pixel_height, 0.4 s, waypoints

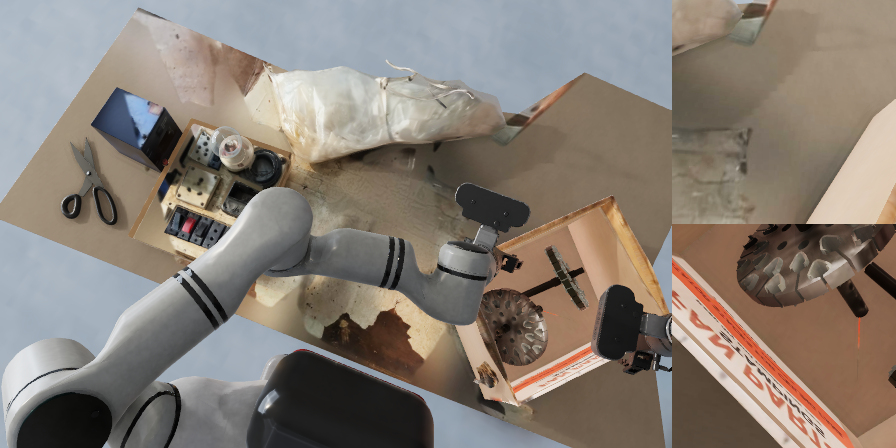R 486 817 29, 20 98 -2, 29 -4 95, 64. L 273 817 181, 41 87 28, 85 -25 -47, 63. Camera 973, 0 96 27, 100 0 0

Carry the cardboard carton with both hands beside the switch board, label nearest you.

R630343154500500500496 L493251156500499500497
